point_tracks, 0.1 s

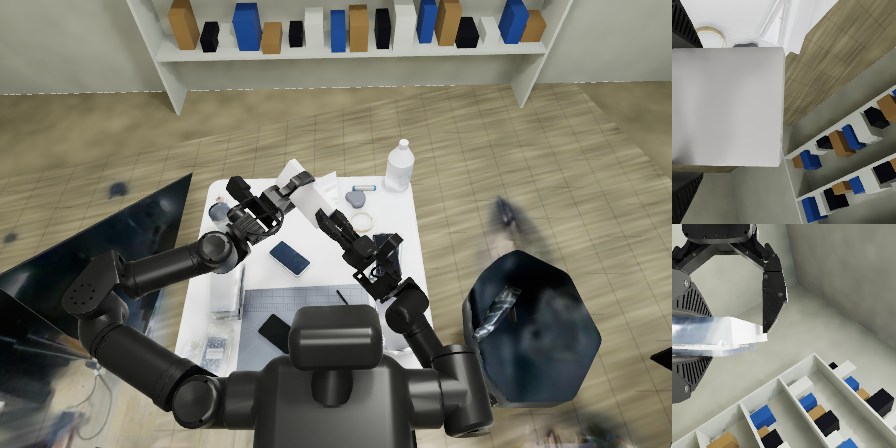R -33 -32 1093, -66 -73 18, 54 -30 79, 32. L -86 -98 1113, 51 -33 79, 52 -62 -59, 100. Camera 1227, -2 -56 -83
0: (353.3, 244.5, 1.072)
1: (318.7, 214.9, 1.073)
2: (329.4, 209.8, 1.114)
10: (278.3, 201.3, 1.018)
11: (315.7, 174.4, 1.077)
12: (295.4, 203.0, 1.148)

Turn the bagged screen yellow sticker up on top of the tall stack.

0: (353.5, 244.6, 1.073)
1: (322.4, 213.4, 1.088)
2: (326.5, 211.5, 1.103)
10: (278.4, 201.7, 1.018)
11: (316.5, 174.0, 1.076)
12: (294.8, 204.5, 1.151)
